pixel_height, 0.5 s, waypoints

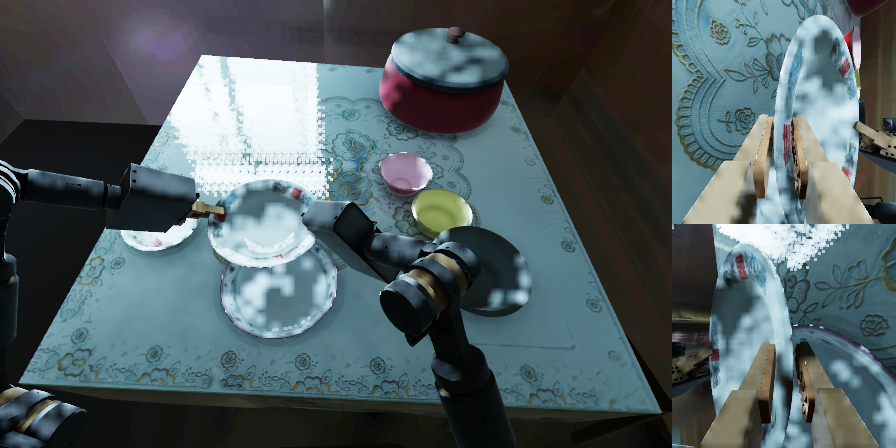R -24 465 316, -55 61 57, 63 75 -20, 11. L -211 462 353, 72 62 31, 67 -74 -6, 9. Base. Head -2 54. Camera 557, 2 81 58, 100 -2 0

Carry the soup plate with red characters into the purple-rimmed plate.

R331274082500493500489 L218258084500493500491 B500500500 E500499
